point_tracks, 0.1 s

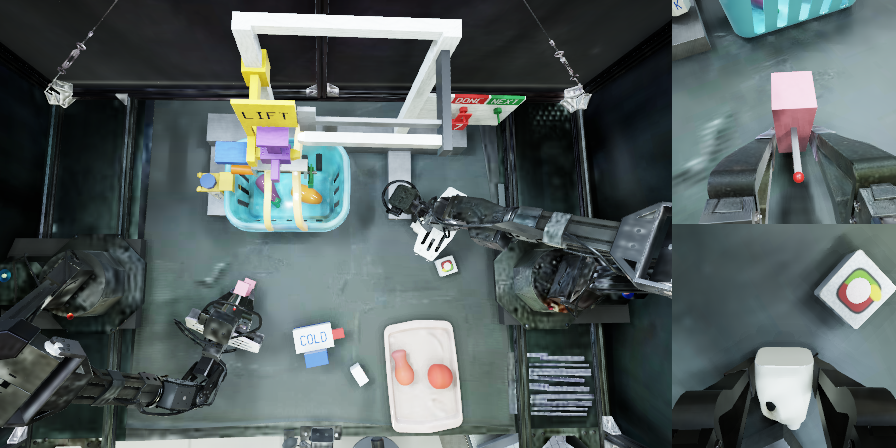R 215 19 890, 3 18 98, -52 84 -14, 38. L -194 148 843, 29 -74 61, 93 37 -1, 23. Camera 899, 3 -14 -99
0: (447.2, 222.8, 0.772)
1: (440.3, 221.4, 0.894)
2: (427.4, 244.0, 0.886)
10: (215.0, 348.4, 0.770)
11: (252.0, 298.9, 0.843)
12: (232.9, 291.4, 0.844)

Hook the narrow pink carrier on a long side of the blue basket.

0: (448.4, 227.5, 0.742)
1: (435.7, 232.5, 0.862)
2: (431.3, 240.6, 0.859)
10: (217.0, 348.3, 0.735)
11: (248.7, 294.4, 0.810)
12: (239.3, 291.0, 0.810)
